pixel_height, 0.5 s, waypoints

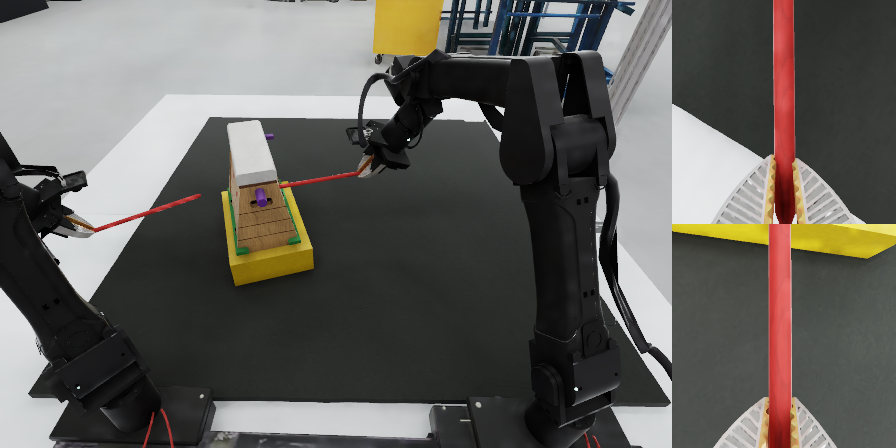R 56 404 640, -53 83 15, -28 -34 90, 7. L -450 432 489, 38 85 37, 49 15 -86, 7. Camera 563, 0 65 76, 100 0 0

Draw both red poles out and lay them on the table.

R376170159499500499493 L098270063494495505493
